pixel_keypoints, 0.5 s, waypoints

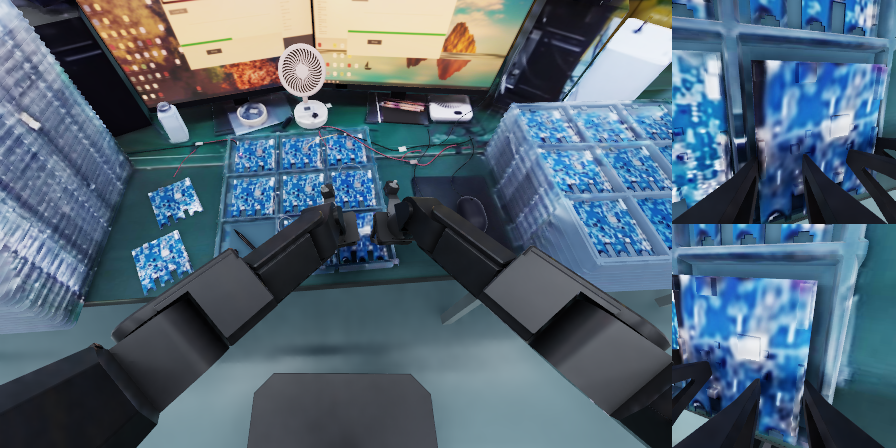R 106 34 724, -33 34 88, 94 1 34, 33. L 20 37 720, 28 26 92, 95 -22 -22, 33. Base. Camera 677, 0 -51 -86

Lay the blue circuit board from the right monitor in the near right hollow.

R567490505533517505550517502 L495498508521515506503522504 B500500500
